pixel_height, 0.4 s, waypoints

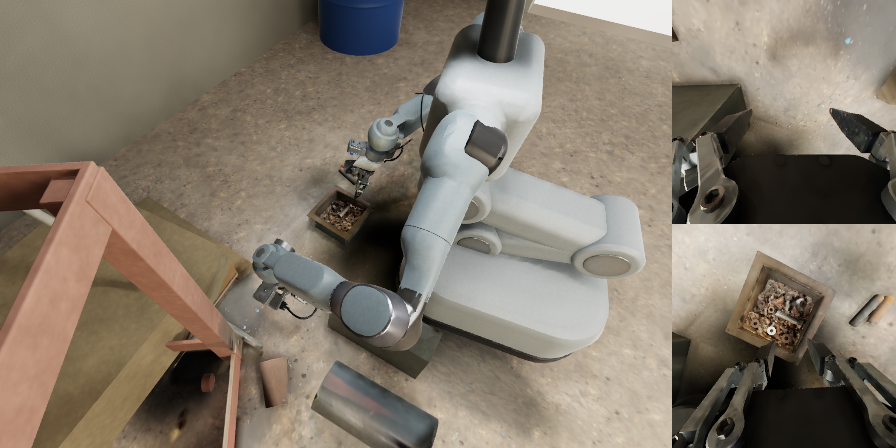R 78 967 817, -22 97 4, 12 -2 99, 46. L -135 1019 424, 8 99 13, -85 0 52, 100. Camera 1158, 0 82 57, 100 0 0

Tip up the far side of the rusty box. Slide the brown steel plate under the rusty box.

R348211161506526477501 L283340127499441500501
